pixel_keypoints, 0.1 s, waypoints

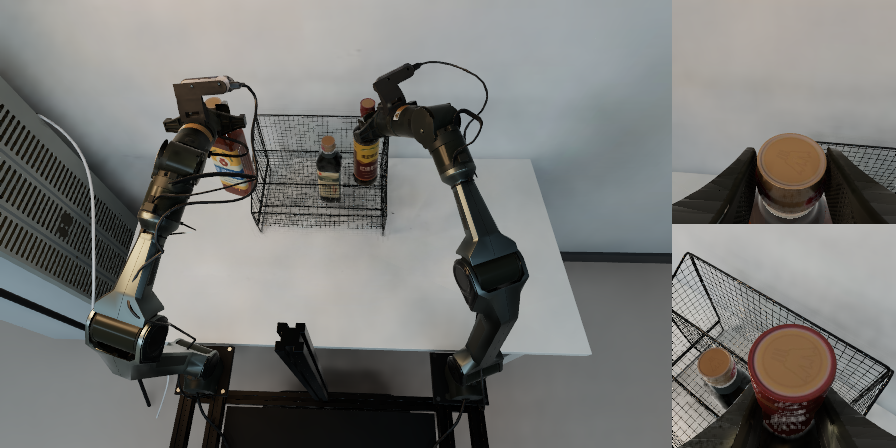R 71 -225 832, -43 -25 87, 82 -51 26, 28. L -238 -226 754, -2 -61 79, 100 -4 -1, 35. Camera 982, -2 -48 -87

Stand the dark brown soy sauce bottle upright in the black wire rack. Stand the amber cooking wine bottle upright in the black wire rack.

R570333479528326474541316469 L379354454400299443379302443
